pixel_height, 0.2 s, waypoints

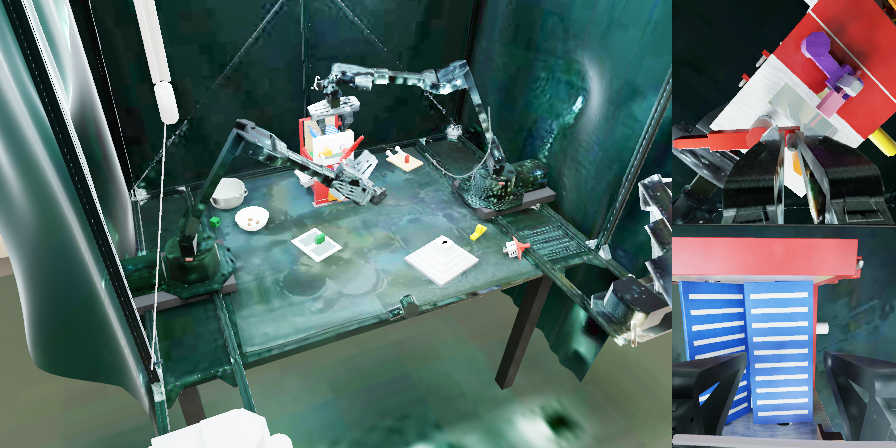R -5 719 1371, -5 97 24, 93 -4 36, 54. L 30 753 1239, -19 15 97, -66 71 -24, 7. Camera 936, 0 62 78, 100 0 0

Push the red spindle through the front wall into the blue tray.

R333131217500500500501 L343161185500499500493
